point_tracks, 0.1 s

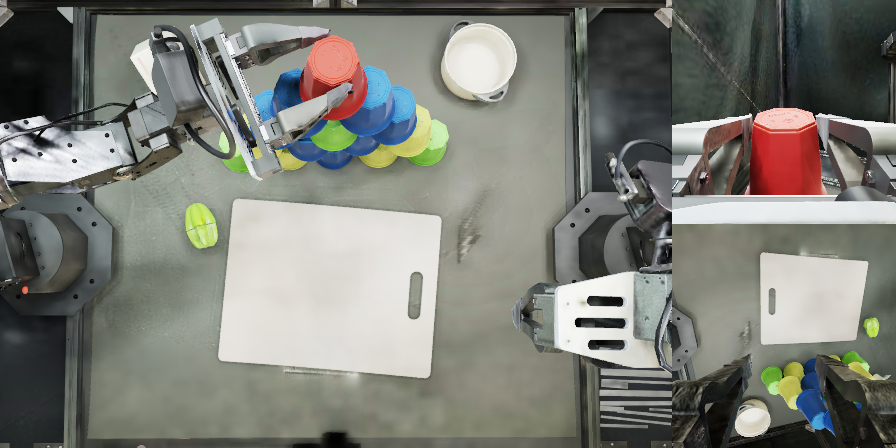R 194 83 452, -24 7 97, -97 -6 -24, 54. L -6 -152 471, 93 -36 -8, 36 93 -3, 48. Camera 850, 1 -5 -100
0: (666.4, 333.2, 0.336)
1: (584.1, 315.7, 0.461)
2: (513.6, 314.1, 0.444)
10: (214.7, 111.1, 0.481)
11: (343.0, 96.0, 0.470)
12: (317.0, 29.7, 0.472)

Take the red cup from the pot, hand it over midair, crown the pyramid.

0: (666.3, 333.2, 0.336)
1: (584.5, 315.7, 0.461)
2: (513.3, 314.0, 0.444)
10: (215.6, 112.5, 0.485)
11: (340.6, 92.2, 0.475)
12: (319.5, 37.9, 0.477)
